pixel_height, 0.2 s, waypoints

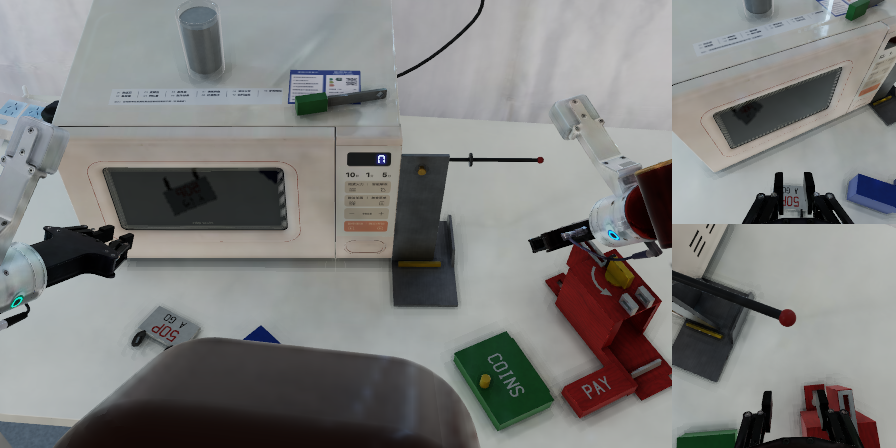R 288 815 640, -20 84 50, 93 -1 37, 43. L -250 697 547, 36 58 73, 90 0 -44, 20. Camera 939, 0 78 63, 100 0 0

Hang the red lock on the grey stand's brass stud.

R574238122491497495499 L116238242500500500501
